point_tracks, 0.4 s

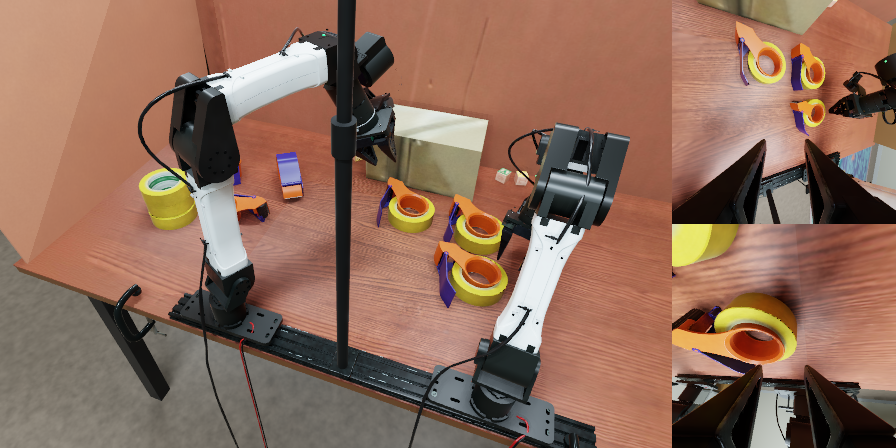R 363 75 872, -31 87 38, 84 44 -32, 41. L 95 -134 841, 47 59 65, 84 -8 -54, 39. Camera 733, 0 -74 -67
0: (539.9, 208.8, 0.827)
1: (497.2, 253.3, 0.882)
2: (526.0, 267.1, 0.862)
10: (356.9, 111.0, 0.763)
11: (396.7, 154.6, 0.825)
12: (370.3, 159.3, 0.857)

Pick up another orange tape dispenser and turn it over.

0: (543.5, 206.8, 0.824)
1: (501.2, 252.8, 0.876)
2: (531.1, 266.2, 0.856)
10: (301.2, 127.2, 0.821)
11: (330.1, 175.6, 0.889)
12: (311.1, 168.8, 0.924)
